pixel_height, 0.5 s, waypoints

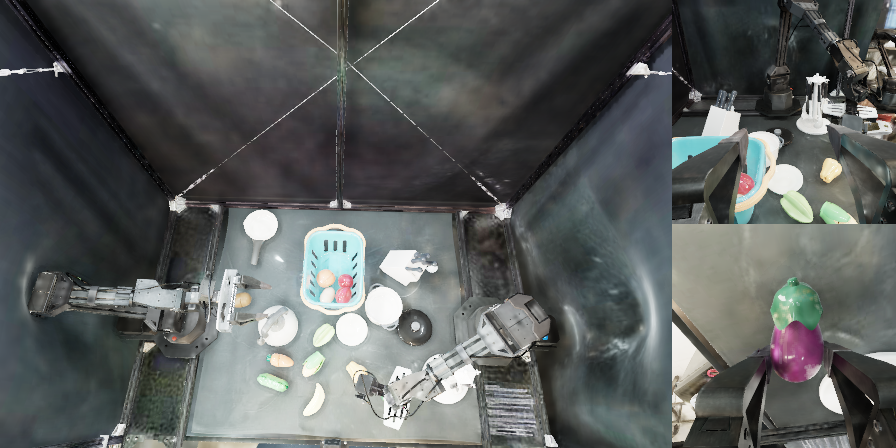R 181 1192 3, 13 99 -8, 30 4 95, 36. L -173 938 226, 100 -2 -2, -2 -6 -100, 63. Camera 1241, 0 91 42, 100 0 0

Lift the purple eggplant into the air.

R369368172486496569464 L266301303
